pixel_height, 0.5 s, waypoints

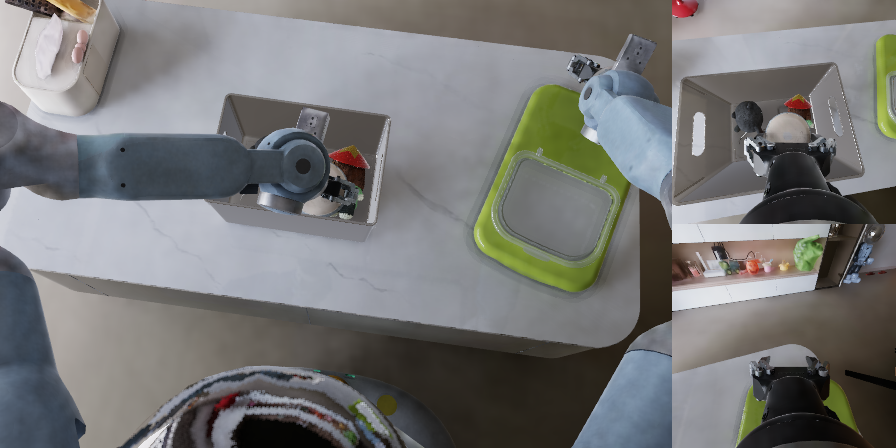R 495 1006 611, 30 72 62, 91 -1 -42, 84. L -26 1003 374, 9 96 25, 96 -2 -29, 98. Camera 1078, 0 96 30, 100 0 0

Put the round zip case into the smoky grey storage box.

R604069068502501499501 L320191068500500500505
